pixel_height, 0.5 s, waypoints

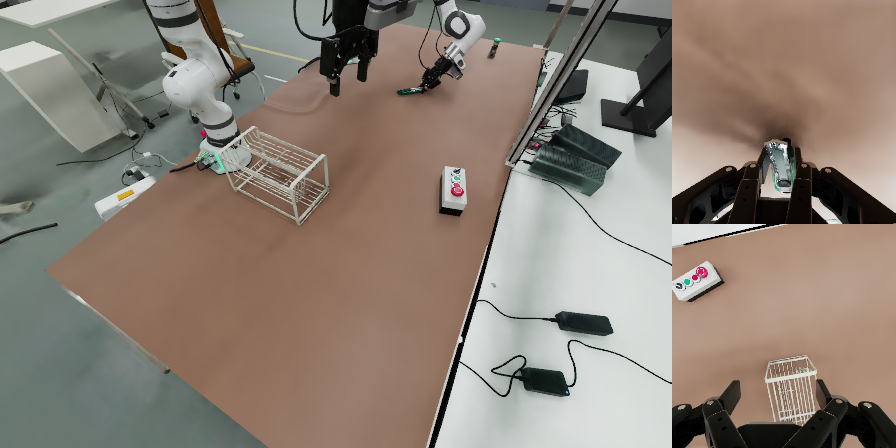R 22 304 584, -5 100 -3, -65 -6 -75, 88. L 431 742 1408, -60 79 -11, 19 0 -98, 32. Camera 757, -1 80 59, 100 1 0

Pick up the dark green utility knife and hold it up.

L422084039500499500468
